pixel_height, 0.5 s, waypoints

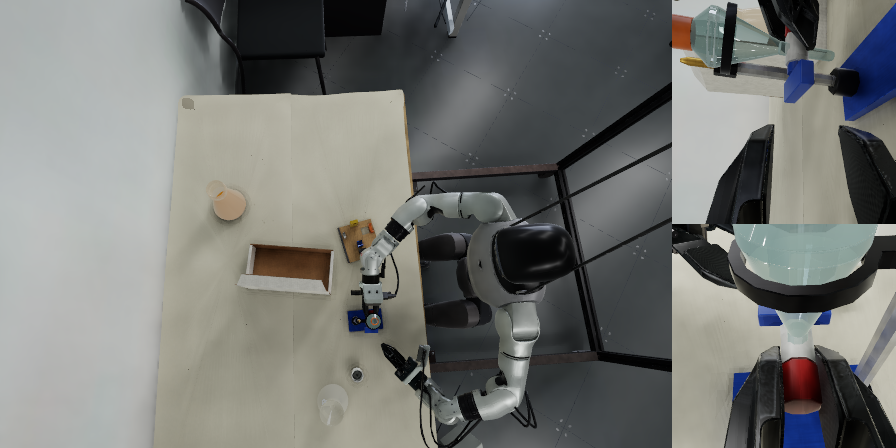R 97 1070 3, 0 36 -93, -100 0 -1, 15. L 134 1064 -75, -69 17 70, 24 97 -1, 31. Camera 1143, 0 97 25, 100 0 0

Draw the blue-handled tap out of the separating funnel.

R371318073500500500485 L378338079501500500499
